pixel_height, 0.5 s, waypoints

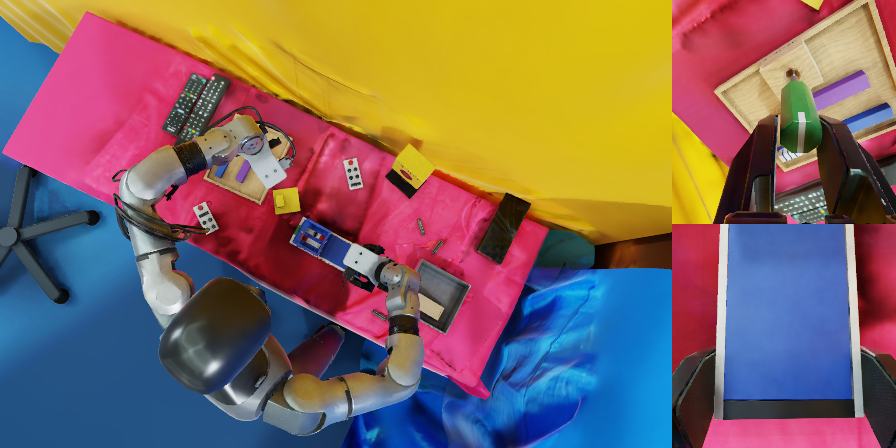R 47 1113 66, -52 81 27, 48 2 88, 66. L -162 1015 288, 2 100 3, -84 3 -54, 20. Camera 1131, 0 99 14, 100 0 0

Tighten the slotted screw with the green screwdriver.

R356262017500500500460 L261157106500500500480
